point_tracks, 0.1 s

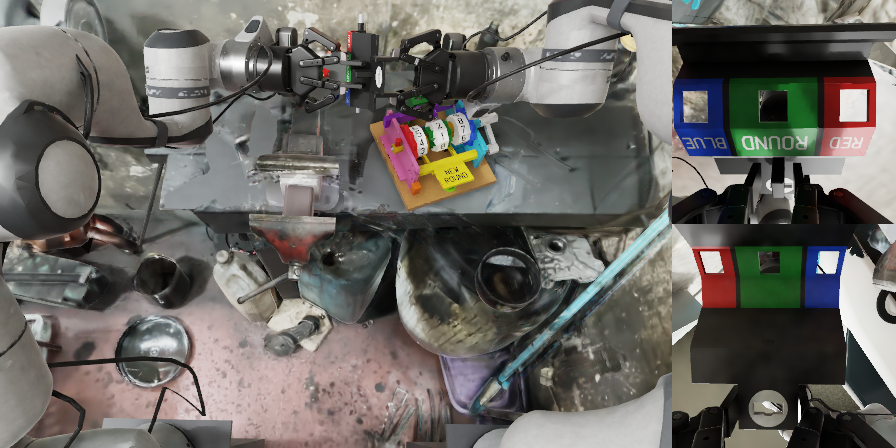R 67 -229 736, -98 7 -17, -1 91 42, 49. L 34 -244 769, 96 13 -24, 2 -90 -43, 30. Camera 922, 1 -39 -92
0: (451.6, 75.8, 0.757)
1: (380.3, 53.5, 0.722)
2: (378.0, 99.4, 0.751)
10: (287.9, 70.1, 0.798)
11: (357.5, 57.8, 0.758)
12: (356.4, 89.9, 0.779)

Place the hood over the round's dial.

0: (451.6, 75.9, 0.757)
1: (379.6, 67.3, 0.730)
2: (378.7, 86.4, 0.742)
10: (289.5, 69.9, 0.797)
11: (359.3, 57.2, 0.757)
12: (358.4, 89.0, 0.778)
